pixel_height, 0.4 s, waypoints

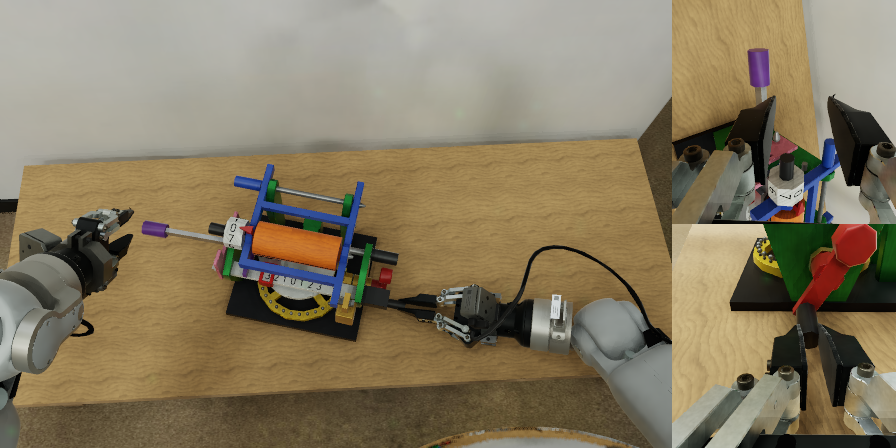R 107 969 297, -94 26 21, 21 -2 98, 14. L -276 789 352, 14 72 69, 14 -70 70, 36. Camera 1214, 0 91 41, 100 0 0

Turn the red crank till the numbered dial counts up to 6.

R405311266500500500486 L128226425500500500500
